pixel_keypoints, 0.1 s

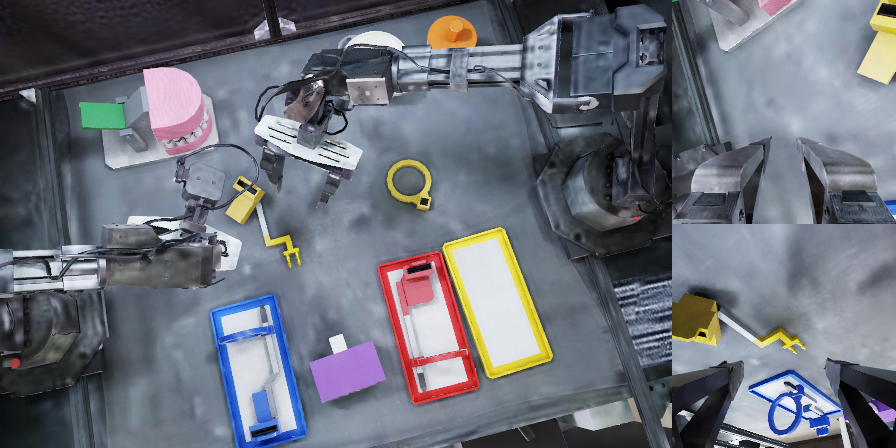R -56 -47 826, -16 62 77, 92 37 -11, 61. L -245 24 809, -39 -12 91, 88 22 41, 21. Camera 887, -1 -24 -97

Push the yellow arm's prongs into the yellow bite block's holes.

R457337518423413512471448507 L345534500356527504326521507
